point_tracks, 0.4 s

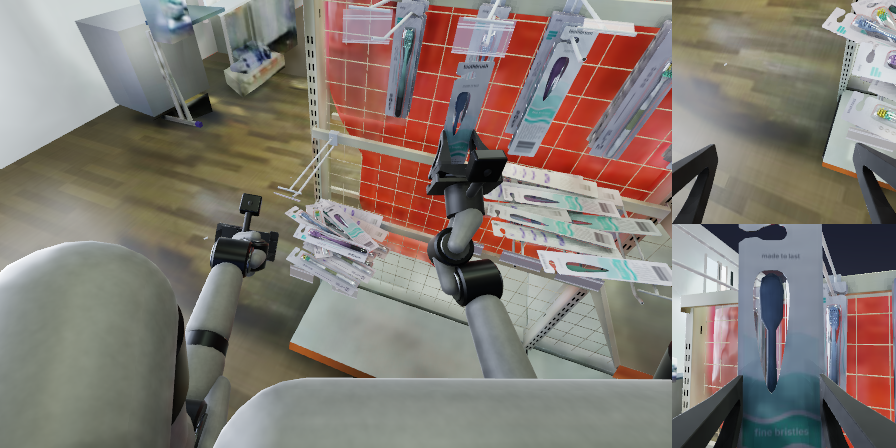R 203 -144 552, 0 -97 24, 100 -1 -3, 46. L -209 37 812, -11 -8 99, 98 17 13, 89. Base. Camera 1305, 0 -69 -72
0: (464.7, 206.8, 0.523)
1: (438.1, 137.9, 0.553)
2: (478.0, 137.4, 0.551)
10: (242.3, 246.3, 0.693)
11: (272.8, 242.5, 0.819)
12: (227.6, 235.3, 0.805)
base: (0.000, 0.000, 0.000)

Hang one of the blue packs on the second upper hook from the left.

0: (467.1, 190.9, 0.499)
1: (443.2, 119.2, 0.529)
2: (482.0, 120.2, 0.527)
10: (242.3, 246.4, 0.693)
11: (272.8, 242.6, 0.819)
12: (227.7, 235.4, 0.805)
